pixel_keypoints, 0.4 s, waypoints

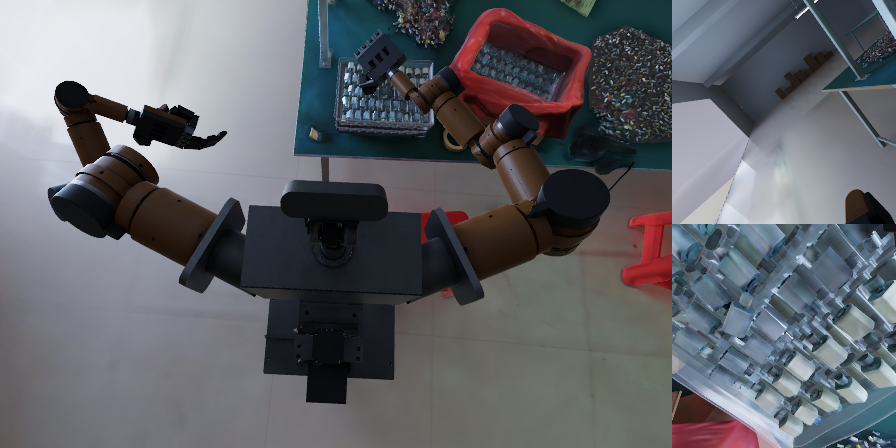R 138 -553 1432, 21 17 96, -4 99 -16, 39, tips -94 -78 144, -96 -114 150, -75 -134 144, -37 -90 42, -19 -109 35. L -504 -369 1266, 0 -81 59, 100 1 1, 151, tips -94 46 167, -183 208 115, -160 232 111, -37 90 43, -18 109 35. Camera 1337, 1 -26 -97

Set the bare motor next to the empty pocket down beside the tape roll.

R538250498538269499538287501t500500500i500500500m500500500r500500500l500500500 Lt500500500i500500500m500500501l500500499
